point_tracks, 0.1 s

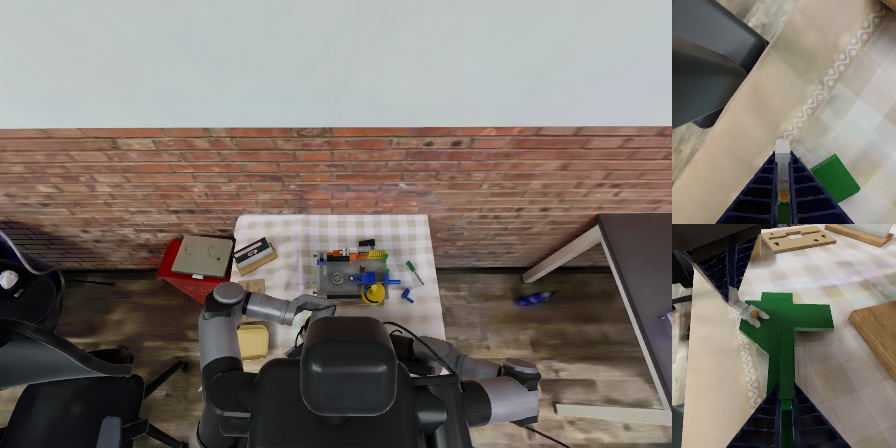R 49 401 1198, -84 -1 54, 26 -88 40, 10. L -84 427 1178, -20 58 79, -61 -70 36, 11. Camera 1296, 0 -45 -89
0: (381.2, 344.8, 1.134)
1: (348.9, 342.3, 1.192)
2: (351.0, 333.6, 1.204)
10: (317.0, 336.6, 1.083)
11: (309.2, 343.8, 1.183)
12: (314.3, 351.2, 1.172)

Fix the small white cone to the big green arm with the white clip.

0: (380.6, 344.9, 1.133)
1: (348.5, 341.0, 1.192)
2: (349.9, 335.3, 1.200)
10: (317.4, 336.4, 1.083)
11: (310.3, 343.9, 1.183)
12: (313.3, 349.0, 1.176)
